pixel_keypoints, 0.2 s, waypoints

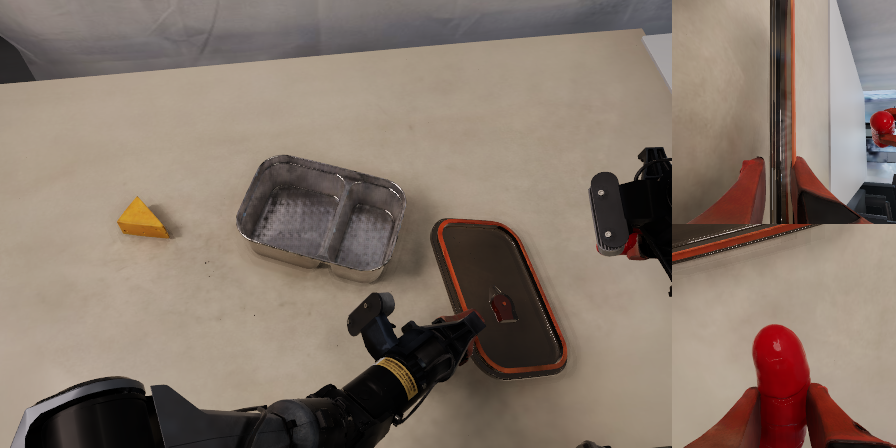R 354 20 660, 5 37 93, 1 -93 37, 25. L 156 120 674, 70 -34 62, 40 -54 -74, 14. Camera 717, 0 -50 -86

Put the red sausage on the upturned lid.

R852465499802541505799517491 L569721508638642515610680532
